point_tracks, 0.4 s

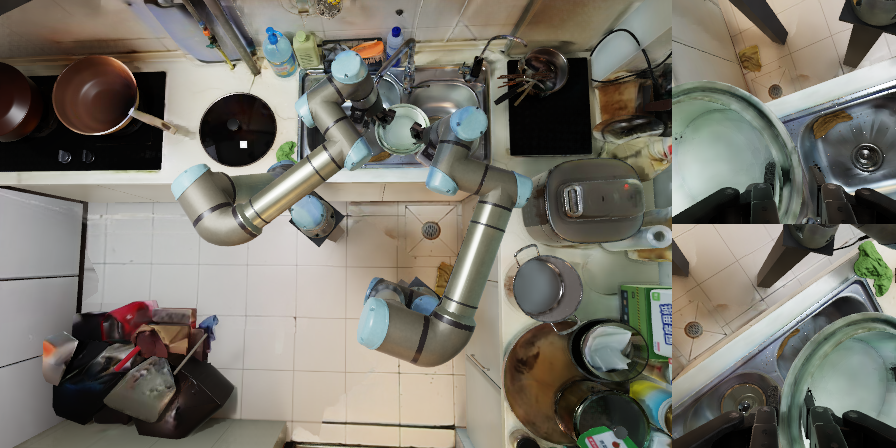R 251 -237 1156, -14 -6 99, -80 -58 -15, 20. L 130 -305 1179, 33 17 93, -88 -30 37, 29. Camera 1530, -9 -9 -99
0: (436.9, 137.5, 1.038)
1: (426.2, 147.9, 1.159)
2: (415.8, 139.6, 1.153)
10: (369.1, 104.5, 1.068)
11: (371.8, 121.0, 1.188)
12: (386.9, 124.4, 1.170)

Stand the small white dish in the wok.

0: (436.4, 137.3, 1.038)
1: (423.1, 145.7, 1.158)
2: (417.7, 141.4, 1.155)
10: (369.3, 104.5, 1.067)
11: (376.6, 122.1, 1.181)
12: (382.8, 123.5, 1.174)
